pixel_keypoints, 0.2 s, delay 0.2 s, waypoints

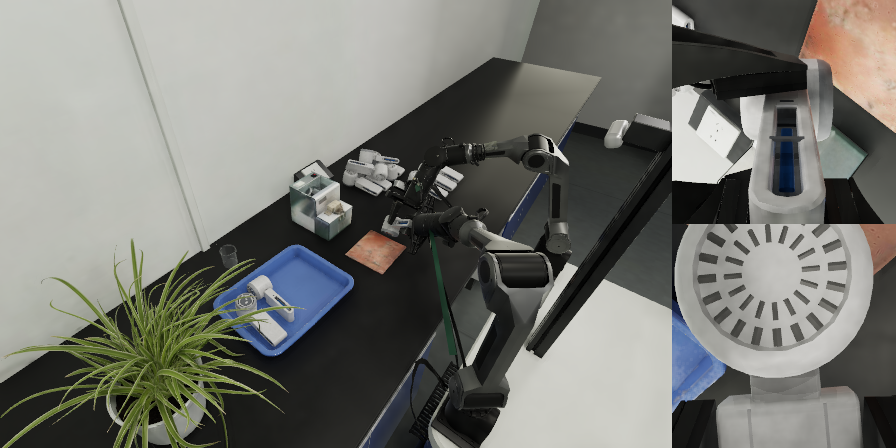R 191 1 1102, -43 88 21, 89 37 27, 44. L 200 1 1047, -32 1 95, -36 93 -13, 20. Camera 842, 0 -77 -64

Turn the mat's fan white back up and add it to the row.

R583449498561501505567504494 L595500500569505501572495499
